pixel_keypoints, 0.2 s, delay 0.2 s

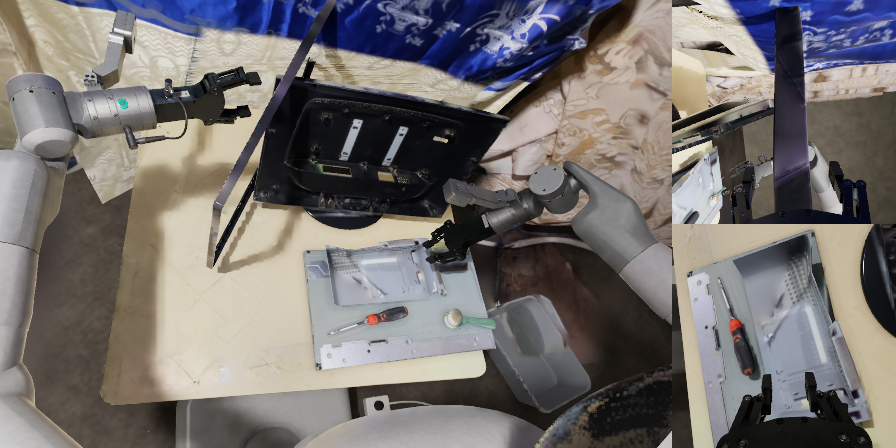R 205 57 857, -73 45 52, -5 -79 61, 31. L -137 -193 609, 83 -26 49, 38 -37 -85, 70. Camera 871, 31 -39 -87

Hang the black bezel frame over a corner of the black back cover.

R647502500598557498593523502 L314328485404281482394340490
